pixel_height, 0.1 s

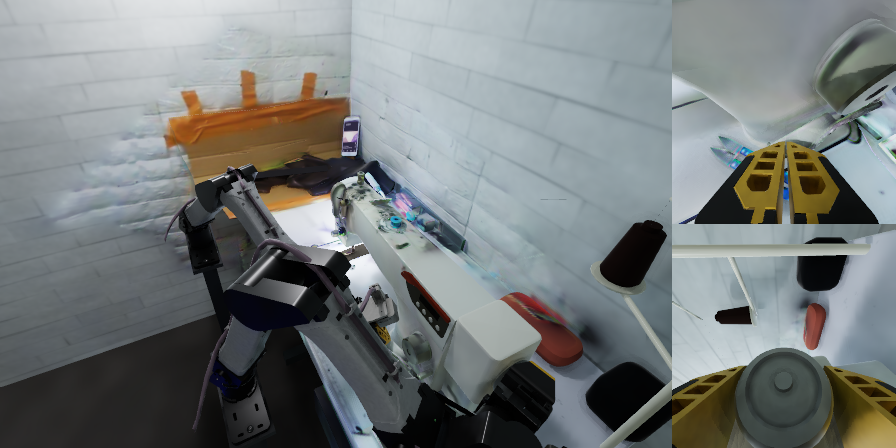R 286 512 263, 77 15 62, -14 99 -7, 74. L 101 622 432, 82 56 3, 3 1 -100, 0. Camera 680, 0 60 80, 100 0 0

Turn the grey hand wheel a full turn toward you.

R527391166509502488495 L384341053499501502500
